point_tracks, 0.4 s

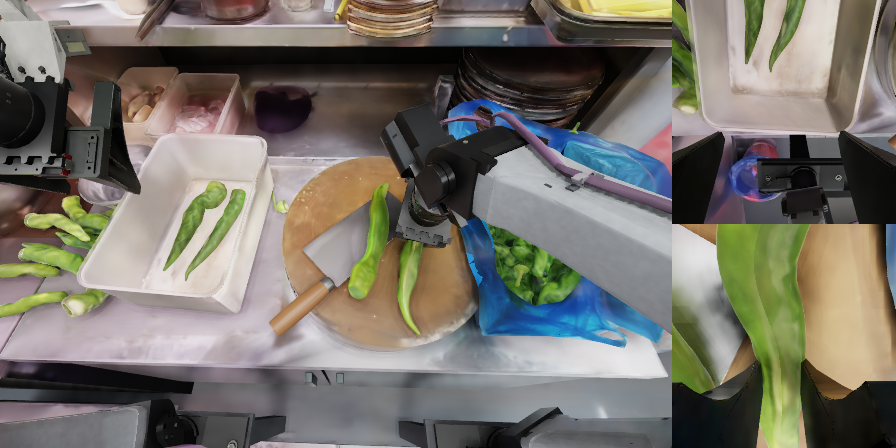R 141 23 509, 17 14 97, 95 24 -20, 25. L -289 -52 351, 4 11 99, 100 1 -5, 87. Camera 564, -2 -53 -84
0: (425.2, 228.5, 0.392)
1: (403.6, 234.1, 0.513)
2: (429.3, 240.6, 0.504)
10: (-34.1, 143.4, 0.231)
11: (139.1, 181.3, 0.348)
12: (53.9, 181.2, 0.353)

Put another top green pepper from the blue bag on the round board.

0: (424.9, 227.4, 0.391)
1: (410.2, 234.5, 0.510)
2: (421.6, 237.4, 0.506)
10: (-34.2, 143.3, 0.231)
11: (137.8, 181.2, 0.348)
12: (55.1, 181.1, 0.353)
